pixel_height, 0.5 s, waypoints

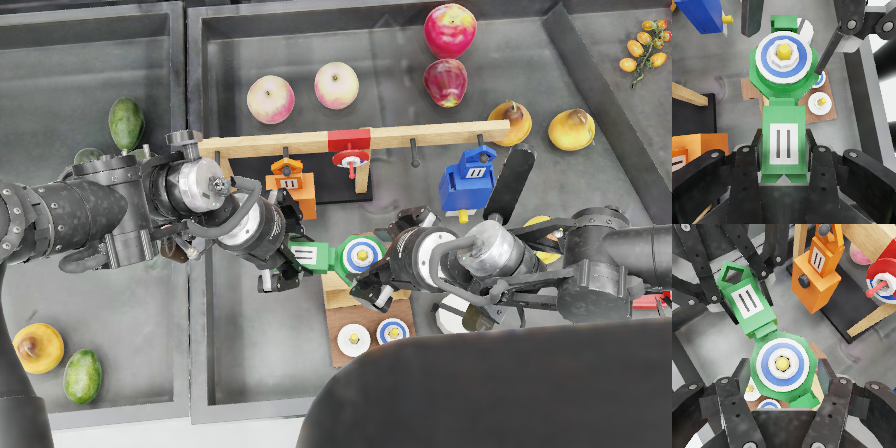R 42 821 239, -45 85 27, 52 1 85, 68. L -44 839 243, 43 90 -1, -3 0 -100, 39. Camera 1053, 0 94 33, 100 0 0

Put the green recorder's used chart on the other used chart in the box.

R365257227500500500499 L304257215500500500461
